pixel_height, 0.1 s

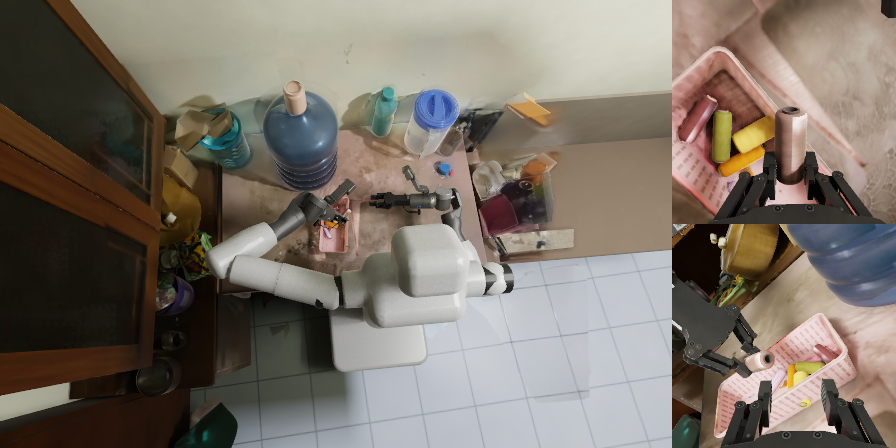R 147 1271 480, -98 21 7, 18 59 79, 39. L 29 1296 419, 37 91 17, 72 -17 -68, 20. Camera 1419, 0 96 29, 100 0 0

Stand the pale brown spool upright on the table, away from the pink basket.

R372201146486502510501 L343215129502497494490
